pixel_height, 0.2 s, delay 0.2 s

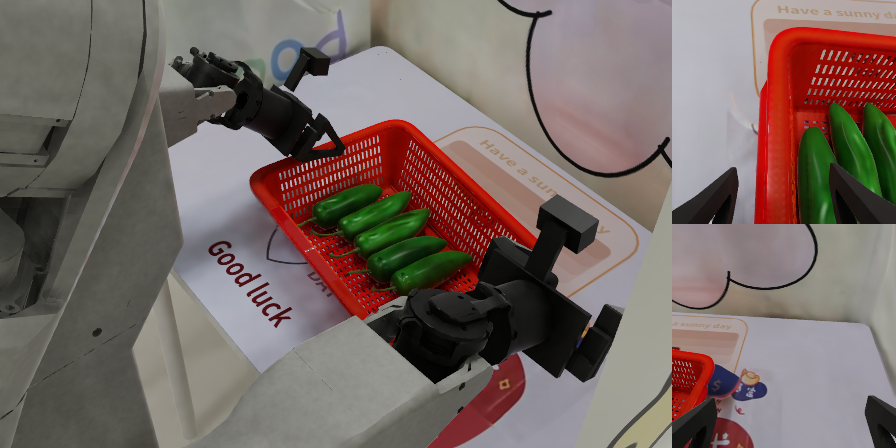R 225 601 526, 71 38 59, 65 -2 -76, 89. L -14 758 944, 70 65 29, 50 -16 -85, 55. Base. Head 0 61. Camera 870, 0 70 72, 100 0 0

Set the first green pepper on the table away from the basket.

R579292269500500500500 L307111174514498500501 B500500500
